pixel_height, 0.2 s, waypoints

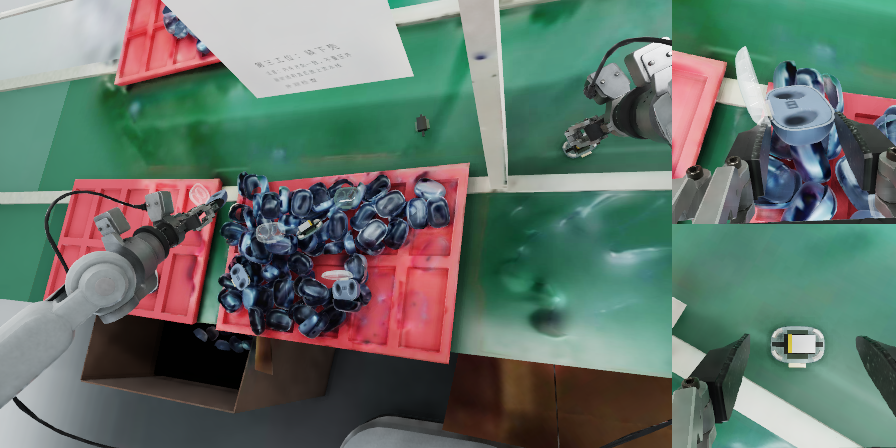R 160 766 379, -18 89 42, 92 0 39, 70. L -552 707 305, 7 77 64, 98 -16 9, 41. Camera 861, -35 89 29, 93 36 0

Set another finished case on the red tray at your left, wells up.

R589124095499499501501 L209206154500500500487
